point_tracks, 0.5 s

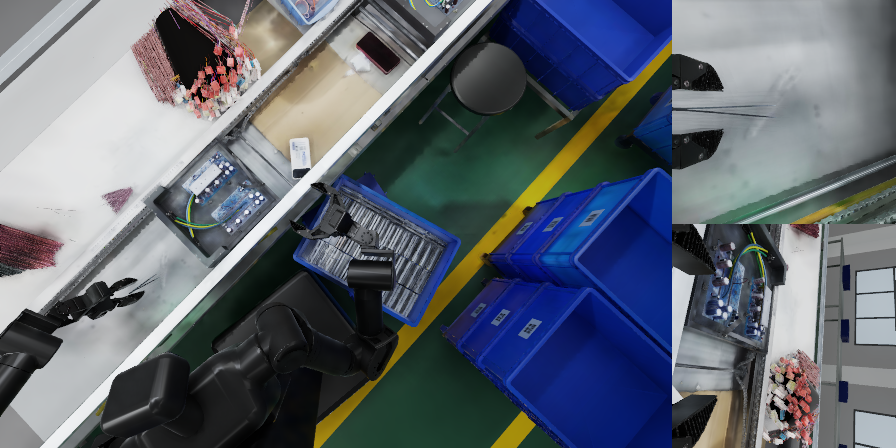R -118 -70 968, -84 -45 30, 49 -87 6, 82. L -663 213 1130, 35 -15 93, 56 82 -8, 8. Camera 1828, 0 -9 -100
0: (329.6, 218.4, 0.931)
1: (285.7, 215.1, 0.965)
2: (303.6, 184.2, 0.971)
10: (101.7, 300.8, 1.019)
11: (139.4, 291.3, 1.129)
12: (135.1, 284.3, 1.131)

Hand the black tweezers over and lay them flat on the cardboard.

10: (95.7, 285.1, 0.948)
11: (136.5, 272.1, 1.055)
12: (132.8, 266.9, 1.055)
